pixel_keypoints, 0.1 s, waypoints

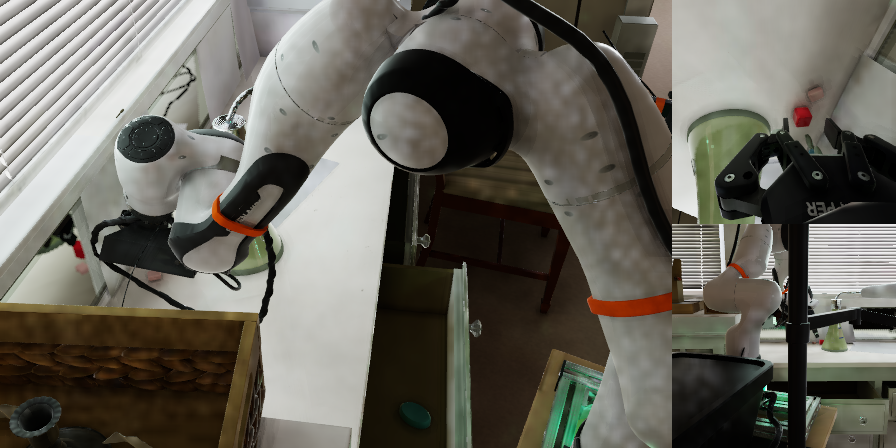R -282 42 1080, -16 43 89, -98 -20 -7, 50. Camera 766, 0 -78 -62

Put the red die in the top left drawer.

R324490508354540508311526511
